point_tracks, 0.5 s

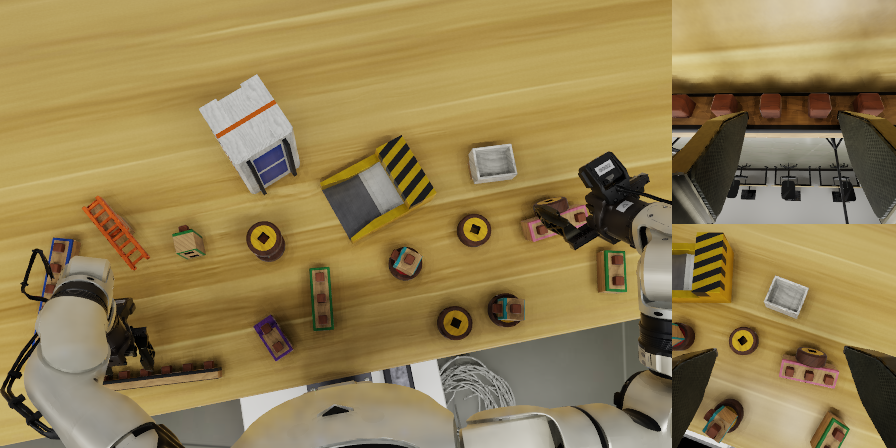R 297 -38 721, -29 -32 90, 86 -50 10, 80. L -306 215 834, 4 66 75, 99 -10 3, 56. Camera 894, 0 -20 -98
0: (640.7, 224.6, 0.613)
1: (535.2, 213.5, 0.716)
2: (599.3, 175.0, 0.726)
10: (100.9, 325.8, 0.745)
11: (155.4, 365.8, 0.835)
12: (103.8, 371.5, 0.833)

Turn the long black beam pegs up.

0: (640.7, 224.6, 0.613)
1: (535.2, 213.4, 0.715)
2: (599.3, 175.0, 0.726)
10: (105.4, 331.4, 0.757)
11: (158.5, 369.7, 0.849)
12: (108.1, 375.2, 0.846)
